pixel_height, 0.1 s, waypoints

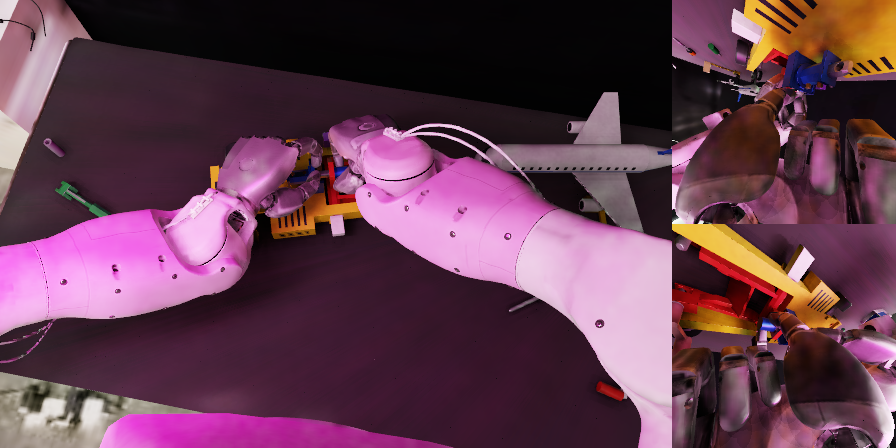R 5 731 315, -16 99 -2, -5 -3 -100, 14, tips -44 -85 195, -43 -107 195, -26 -78 97, -6 -81 91, 13 -87 80. L -25 703 310, 55 77 32, -8 -34 94, 3, tips -44 92 187, -45 102 187, -28 80 95, -8 83 91, 11 89 80. Camera 802, 0 95 30, 100 0 0

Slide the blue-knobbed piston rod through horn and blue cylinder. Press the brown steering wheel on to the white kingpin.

R339173070500500499524t494511504i496489503 L319169096499500501501t500500500m500500500r500500500
